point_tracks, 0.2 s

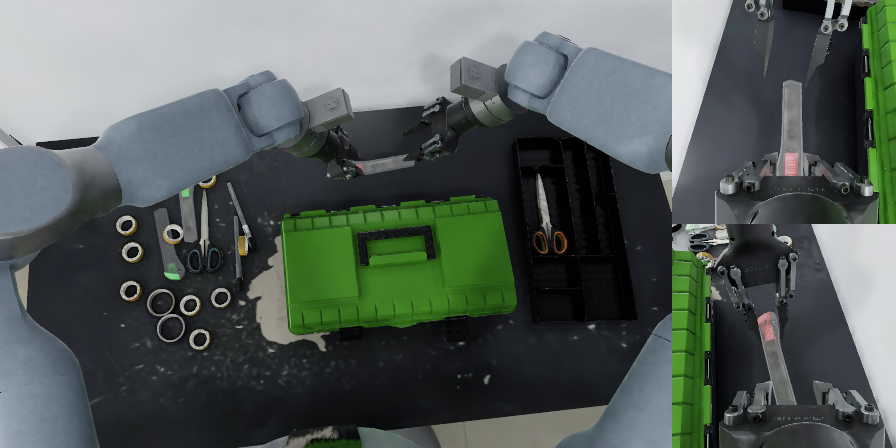R 126 -136 992, -51 22 83, 6 -96 29, 45. L 42 -104 1021, 46 17 87, 20 93 -29, 28. Camera 1014, 0 -30 -95
0: (454.2, 120.9, 0.892)
1: (407.1, 163.7, 0.982)
2: (407.9, 129.6, 1.001)
10: (328.2, 147.5, 0.916)
11: (362.3, 178.9, 1.014)
12: (356.6, 154.8, 1.028)

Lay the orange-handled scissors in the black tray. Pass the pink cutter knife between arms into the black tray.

0: (445.5, 121.0, 0.900)
1: (404.3, 169.1, 0.988)
2: (399.3, 135.2, 1.008)
10: (328.3, 147.4, 0.916)
11: (360.7, 171.7, 1.018)
12: (358.3, 161.7, 1.024)
